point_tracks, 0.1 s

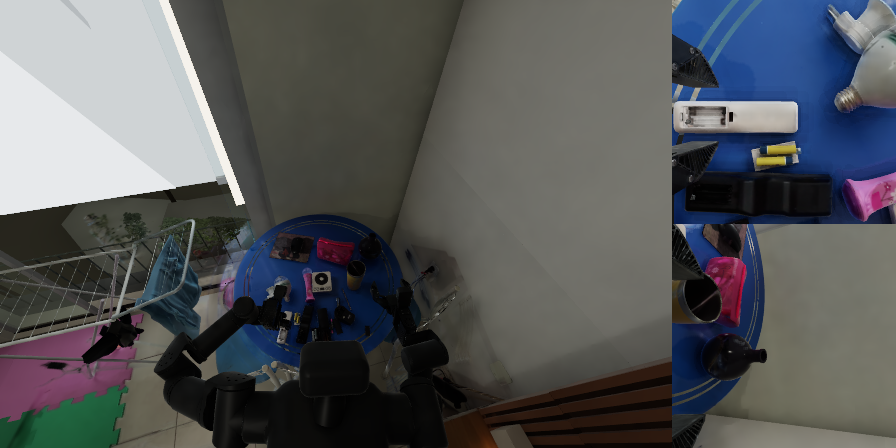R 212 224 1079, -13 -53 84, 99 -7 11, 108. L -243 453 1168, -1 54 84, 99 12 -7, 52. Camera 1260, 2 -65 -76
0: (397.1, 301.2, 0.978)
1: (372.4, 279.9, 1.072)
2: (402.7, 277.2, 1.086)
10: (276.2, 319.9, 1.067)
11: (289.2, 327.2, 1.166)
12: (273.4, 324.9, 1.170)

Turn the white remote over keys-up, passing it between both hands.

10: (276.9, 321.1, 1.076)
11: (289.5, 328.2, 1.175)
12: (274.1, 325.9, 1.180)
